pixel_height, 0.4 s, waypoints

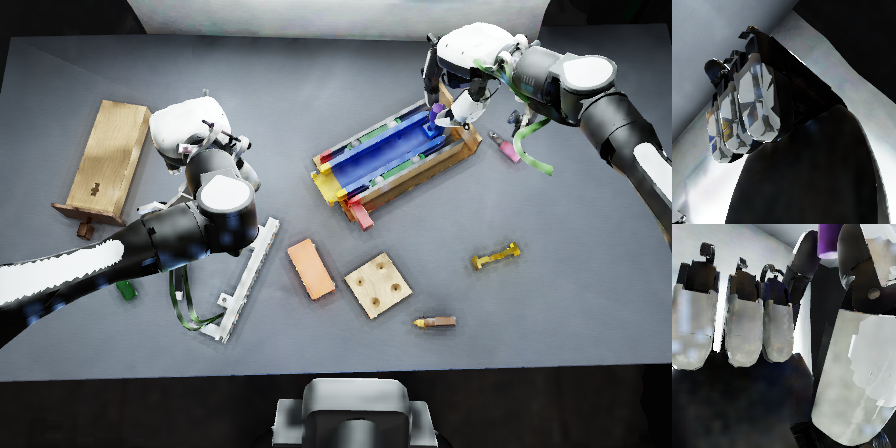R 137 755 410, -70 64 -33, 34 -10 -93, 16, tips 39 92 67, 40 52 74, 25 72 4, 39 72 -9, 55 69 -26. L -172 737 315, 44 85 27, -50 -1 86, 74, tips 24 -120 73, 30 -23 76, 17 -69 6, 32 -69 -7, 46 -70 -20. Camera 867, -2 96 29, 100 2 0

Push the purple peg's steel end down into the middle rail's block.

R436111111500499500484t500500500i500499500 L224165130500498501505t500501500i500499500
